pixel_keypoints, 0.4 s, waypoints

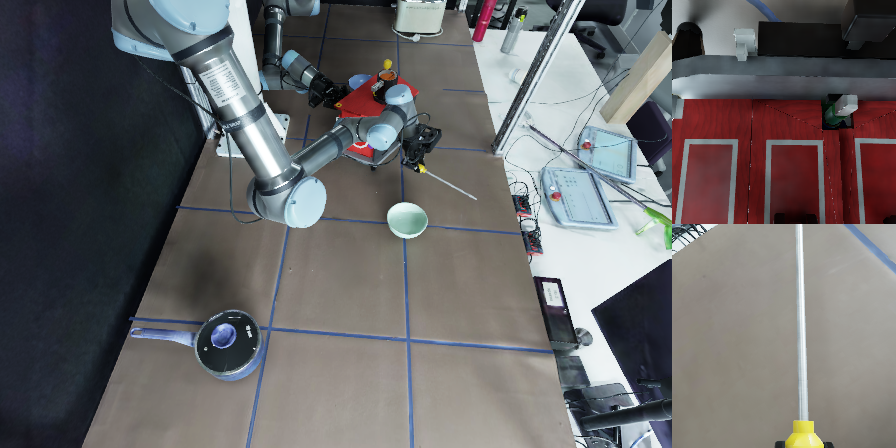R 296 -205 1278, 37 56 74, -59 76 -28, 28. L 53 -438 1357, 75 65 -12, 62 -64 45, 17. Camera 1024, 1 -57 -82

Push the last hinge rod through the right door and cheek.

R559332401573359413568366426 L490299500516326497512329503
